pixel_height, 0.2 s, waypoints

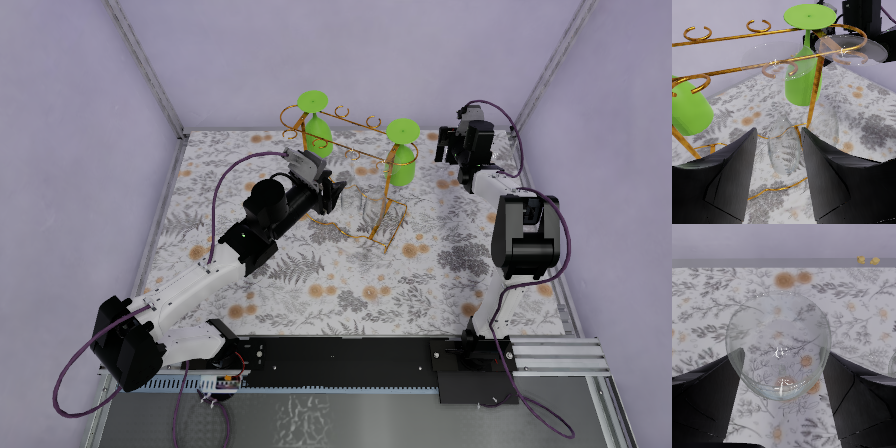R 329 801 725, -1 39 92, 100 0 2, 70. L -7 632 484, 66 -1 75, 75 0 -66, 40. Camera 940, -1 86 50, 100 1 0

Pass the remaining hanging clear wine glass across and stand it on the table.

R451149129500503501487 L335178308500500500499
